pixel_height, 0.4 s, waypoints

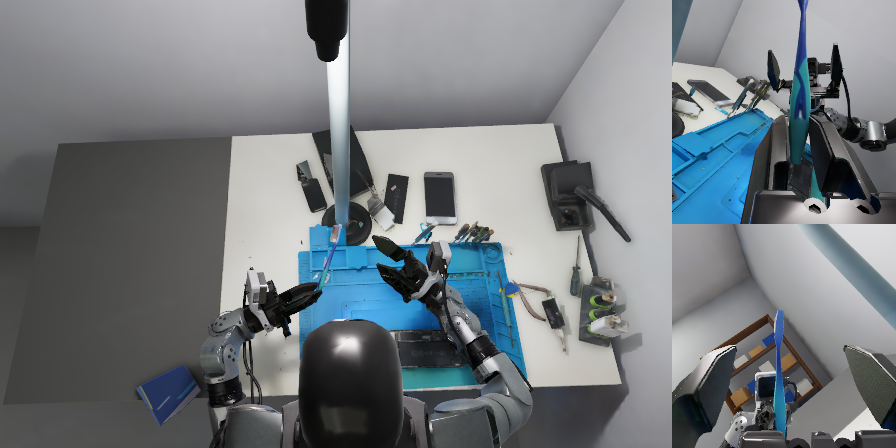R 72 800 295, -74 -55 38, -3 59 80, 82. L -40 850 242, 91 -17 39, 26 -51 -82, 15. Camera 1028, 0 92 40, 100 0 0

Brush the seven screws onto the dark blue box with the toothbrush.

R343254244502497521500 L305292189493494487485
